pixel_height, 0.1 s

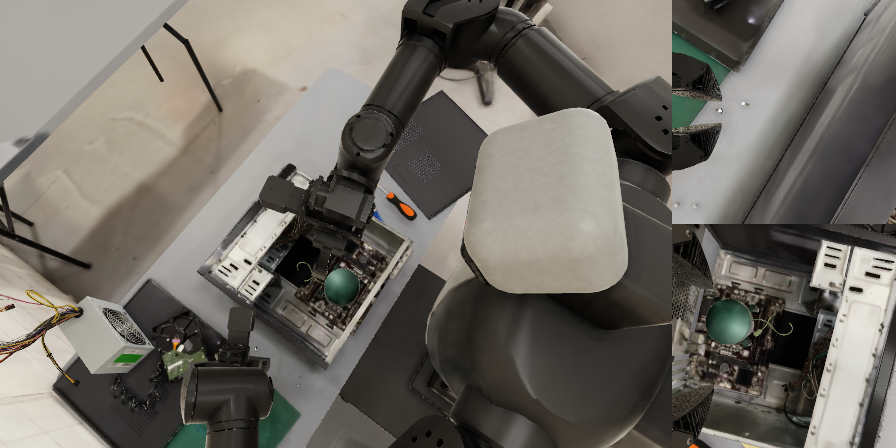R -12 731 220, -8 100 3, 35 0 94, 92. L -196 954 4, 1 99 15, 100 0 -8, 21. Camera 985, 0 93 35, 100 0 0

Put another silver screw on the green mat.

R330250254500500500501 L256361027500500500501
